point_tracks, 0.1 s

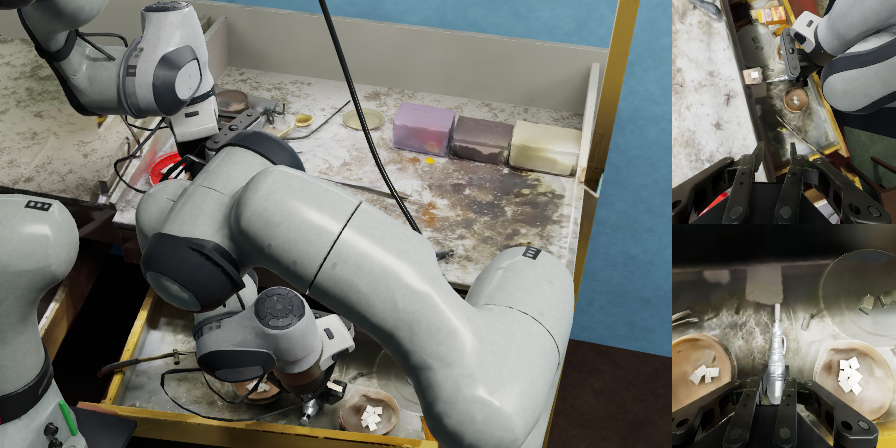R -38 301 1590, 13 52 84, 95 19 -26, 25. L -194 -20 1508, 12 83 55, -51 53 -68, 40. Camera 1025, 0 -79 -61
0: (302.3, 372.2, 1.489)
1: (301.2, 396.3, 1.596)
2: (326.1, 402.6, 1.584)
10: (201.6, 147.3, 1.442)
11: (205.4, 221.3, 1.488)
12: (227.4, 202.0, 1.529)

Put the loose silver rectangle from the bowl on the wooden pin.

0: (302.5, 371.0, 1.487)
1: (308.1, 397.0, 1.591)
2: (319.1, 399.8, 1.585)
